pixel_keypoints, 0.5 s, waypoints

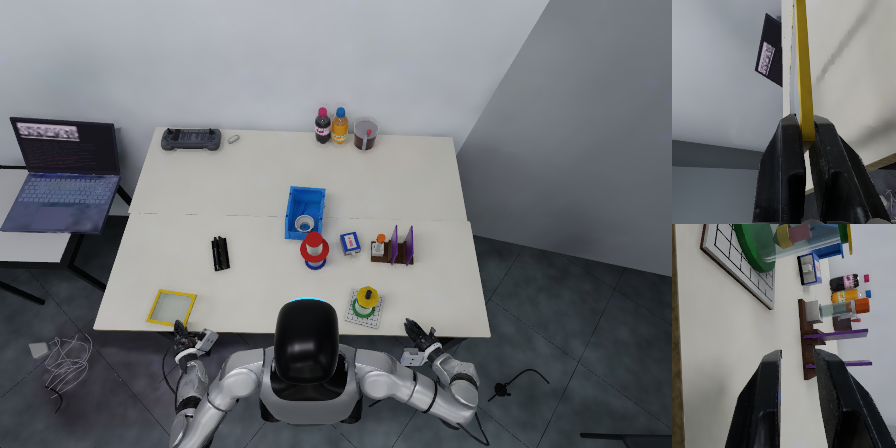R 208 288 1065, -53 -58 62, 10 -77 -64, 19. L -451 286 1058, -46 -73 51, 21 47 86, 5. Camera 1129, 2 -48 -88

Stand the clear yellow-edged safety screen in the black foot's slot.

R600698500570655503573641497 L348640473347587483341586493
